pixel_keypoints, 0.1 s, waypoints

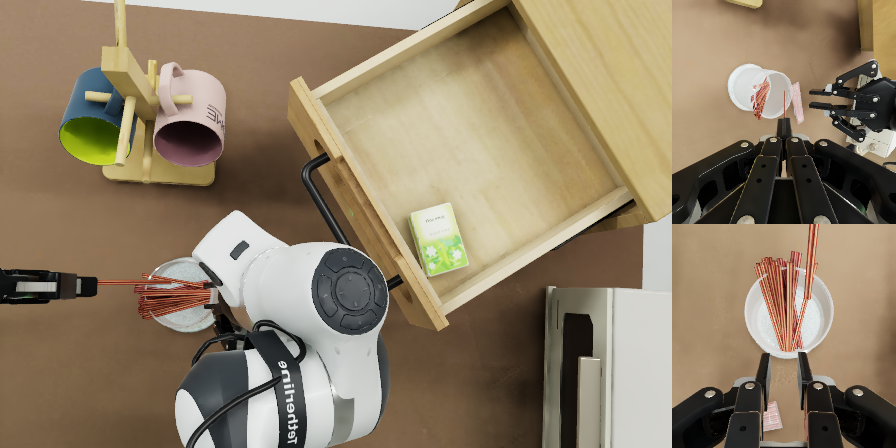R -151 89 842, -48 12 87, -3 -99 12, 23. L -281 71 761, 57 8 82, 82 -5 -57, 2. Camera 1010, 9 -10 -99

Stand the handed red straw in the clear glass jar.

R410606520377634520378578519 L147609510253608513243608509
